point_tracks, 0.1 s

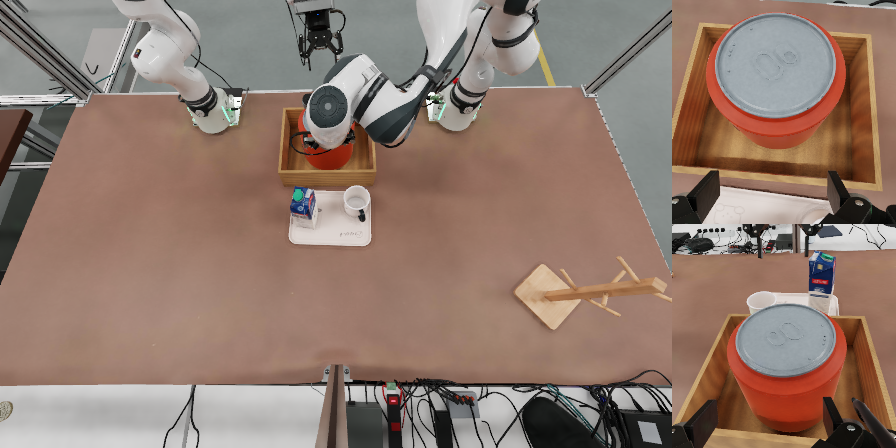R -44 -538 906, 11 94 34, -99 12 -1, 88. L -20 -247 809, 0 -11 99, 100 -10 -2, 88. Camera 937, -2 -33 -94
0: (318.9, 28.3, 0.865)
1: (338.7, 67.6, 0.906)
2: (308.0, 71.0, 0.905)
10: (328.4, 135.6, 0.689)
11: (347.0, 142.6, 0.808)
12: (312.5, 146.0, 0.809)

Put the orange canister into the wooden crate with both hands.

done
